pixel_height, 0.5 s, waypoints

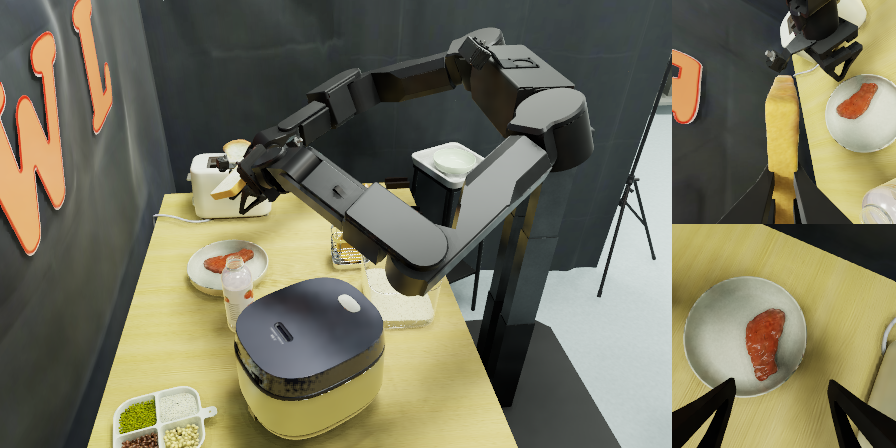R -252 754 1199, -49 84 -23, -48 -4 88, 72. L -189 572 1013, -58 47 66, 58 81 -6, 10. Camera 922, 0 56 83, 100 0 0

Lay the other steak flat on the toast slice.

R234237084500509491516 L245175355501500500499
